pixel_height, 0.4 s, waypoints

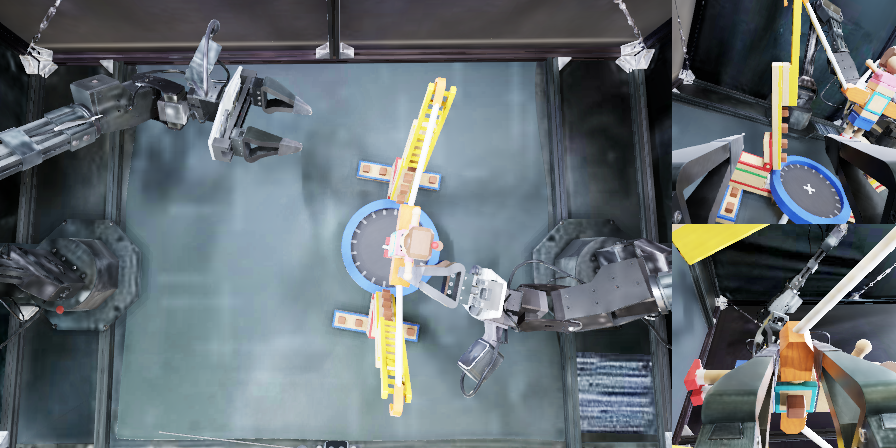R 85 584 0, -98 -4 20, 3 -100 -4, 21. L -58 615 209, 98 1 -17, -16 -39 -91, 61. Camera 853, -1 99 11, 100 1 0

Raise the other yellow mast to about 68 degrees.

R401271225500502501479 L300127236499500501501
